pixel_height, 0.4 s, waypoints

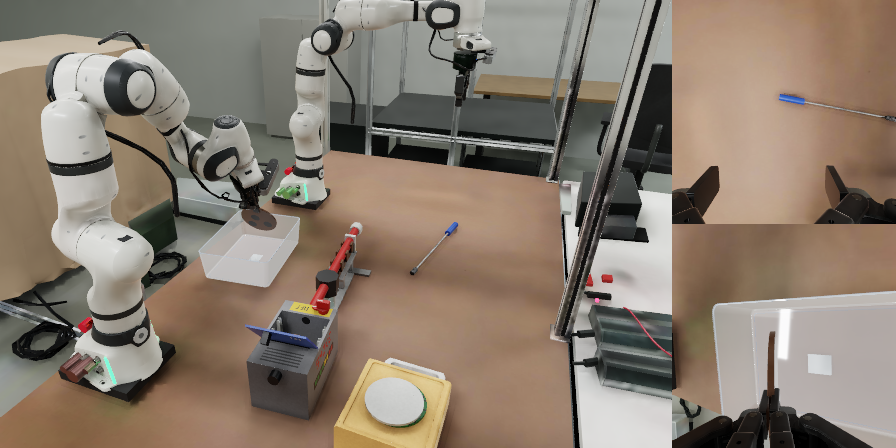R -260 685 1395, 12 91 40, -26 42 -87, 7. L 427 406 1647, 2 100 0, -37 1 -93, 90. Camera 890, 0 47 88, 100 0 0

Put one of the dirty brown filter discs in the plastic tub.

R256208205500500500513
